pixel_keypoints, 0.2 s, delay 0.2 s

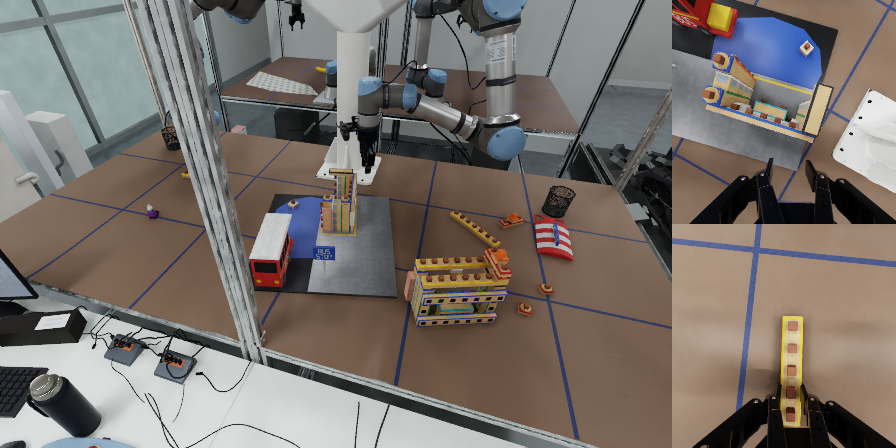R -610 -228 1604, 0 78 63, -22 61 -76, 31. L 115 -215 1320, 2 79 62, -17 -61 78, 54. Camera 842, 0 -78 -62

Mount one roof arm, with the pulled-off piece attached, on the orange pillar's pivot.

R363392500370425493369428507 L571399474562437469574447484
